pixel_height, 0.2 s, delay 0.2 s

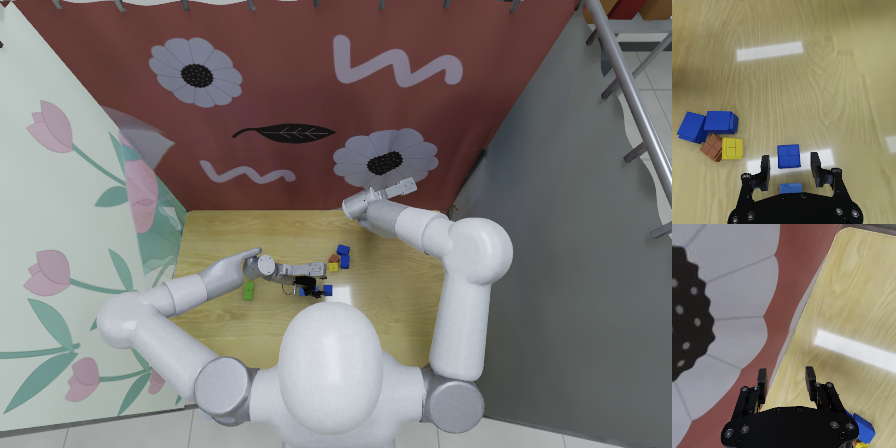R 122 1054 556, 25 84 49, 42 36 -83, 41. L -56 1189 311, 69 73 0, 0 0 -100, 44. Camera 1288, -1 91 41, 100 1 0

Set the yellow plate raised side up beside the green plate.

R376200233500500500501 L321284100500500500500
